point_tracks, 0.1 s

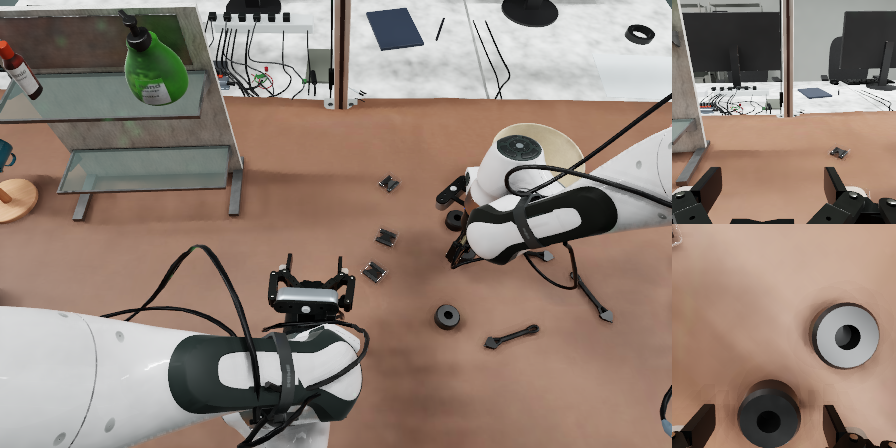R 299 62 987, -1 53 85, 71 -59 37, 88. L -37 60 772, 6 -72 69, 100 5 -3, 87. Camera 887, 1 -53 -85
0: (478.9, 223.2, 0.885)
1: (449.6, 264.9, 0.966)
2: (477.4, 236.4, 1.007)
10: (308.9, 313.9, 0.689)
11: (344.7, 258.6, 0.770)
12: (286.6, 255.3, 0.773)

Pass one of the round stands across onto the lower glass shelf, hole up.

0: (480.3, 224.0, 0.882)
1: (450.7, 265.7, 0.964)
2: (478.5, 237.2, 1.004)
10: (308.9, 313.9, 0.689)
11: (344.6, 258.6, 0.770)
12: (286.8, 255.3, 0.773)
